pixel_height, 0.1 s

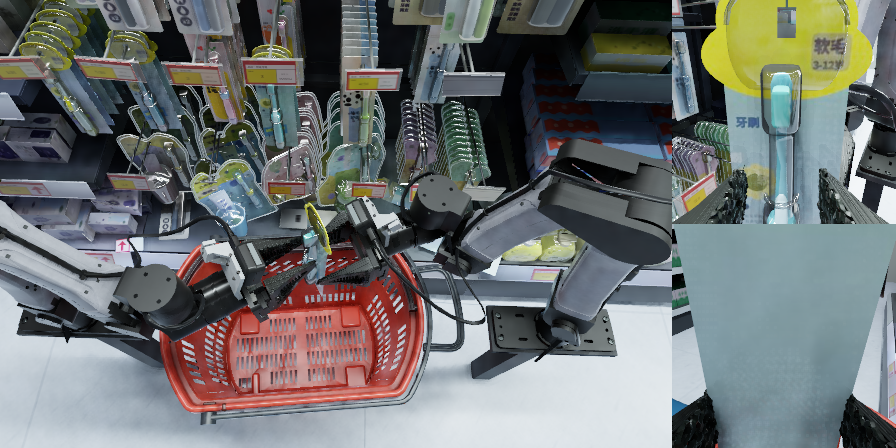R -15 635 253, -93 -1 -38, -38 2 93, 57. L -37 587 244, 88 -5 47, 47 0 -88, 38. Camera 1222, 1 90 44, 100 -2 0

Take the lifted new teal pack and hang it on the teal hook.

R319262587500500500494 L303254634500499500496
